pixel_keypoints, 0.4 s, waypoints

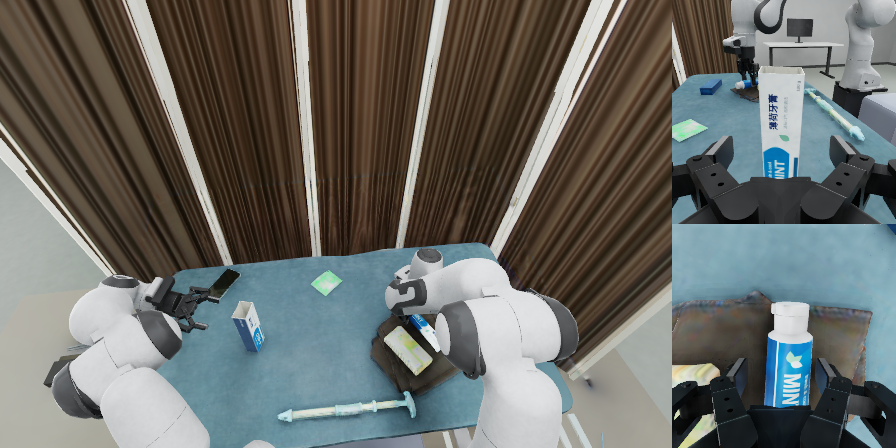R 268 319 1207, 1 71 71, 80 -43 42, 60. L -388 280 1078, 97 25 5, -14 69 -71, 85. Camera 1138, -1 -71 -71

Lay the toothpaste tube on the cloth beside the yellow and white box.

R582606497568646495586624499 L339619500369658497384610503
